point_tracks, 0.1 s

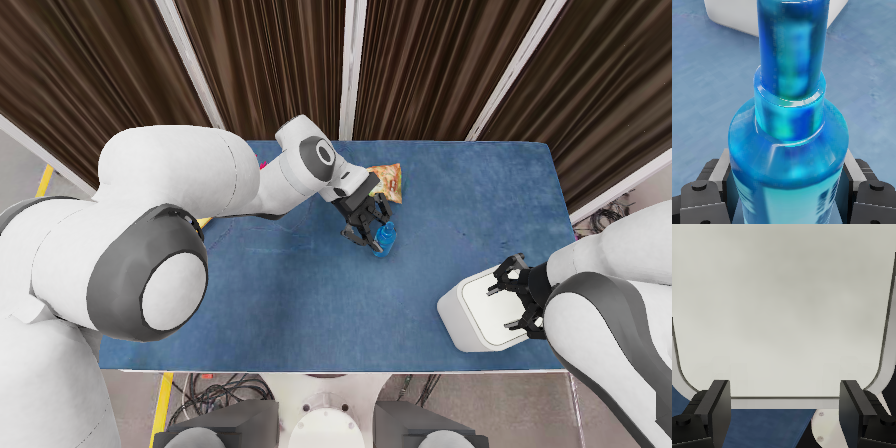R 292 144 624, -21 44 88, 36 87 -35, 50. L 109 33 831, 62 71 33, -65 71 -29, 42. Camera 854, 1 -38 -93
0: (555.8, 287.4, 0.519)
1: (494.2, 288.2, 0.636)
2: (515.3, 326.3, 0.612)
10: (351.7, 200.5, 0.791)
11: (375.1, 248.0, 0.822)
12: (391.2, 228.9, 0.840)

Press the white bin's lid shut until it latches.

0: (555.8, 287.4, 0.519)
1: (494.2, 288.2, 0.636)
2: (515.4, 326.3, 0.612)
10: (351.2, 201.6, 0.793)
11: (369.1, 255.4, 0.818)
12: (395.8, 223.9, 0.848)
